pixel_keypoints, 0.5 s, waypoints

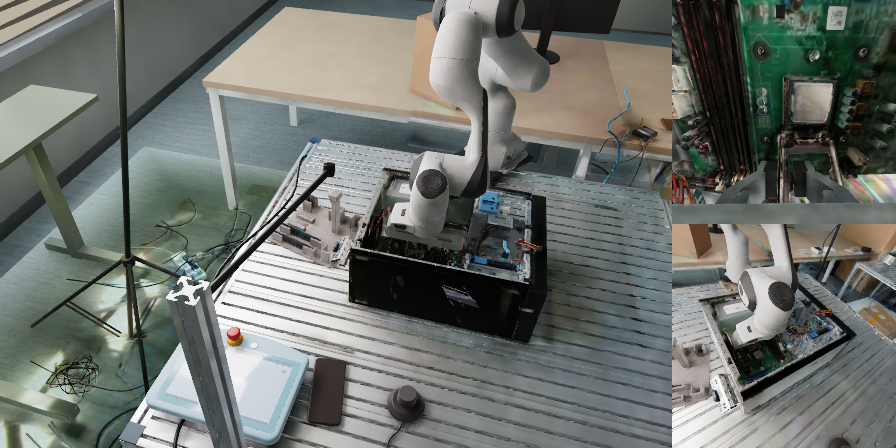R 233 57 1388, 7 53 85, -96 -20 20, 12. Camera 988, 0 -76 -65

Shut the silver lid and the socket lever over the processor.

R586508470590536478581534477
